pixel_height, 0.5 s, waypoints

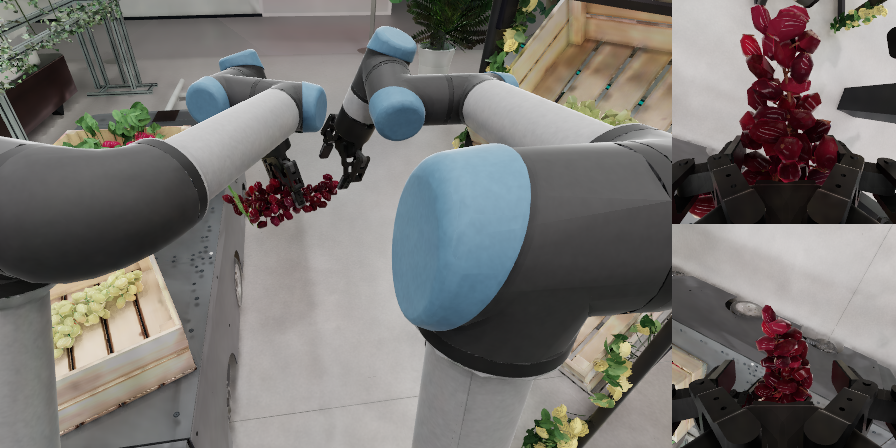R -7 422 743, -35 92 19, 42 34 -84, 85. L -95 479 722, 29 94 -17, 50 -31 -81, 69. Camera 738, 0 61 80, 100 0 0

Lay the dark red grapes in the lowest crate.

R321196240500498500500 L292198258500500500460
